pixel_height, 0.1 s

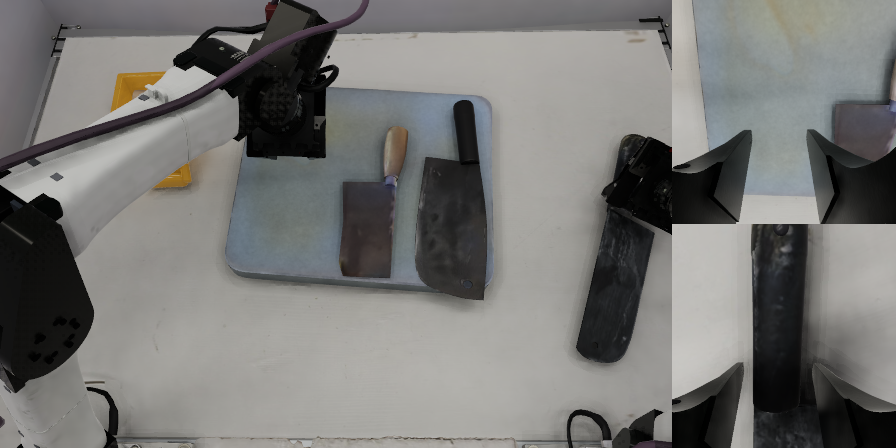R 421 709 378, 11 71 69, 90 22 -37, 56. L -76 601 406, 2 86 51, 100 0 -4, 49. Camera 736, -2 90 43, 100 3 0

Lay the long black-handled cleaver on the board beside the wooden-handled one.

R624198021501501499501 L256133170509501499500
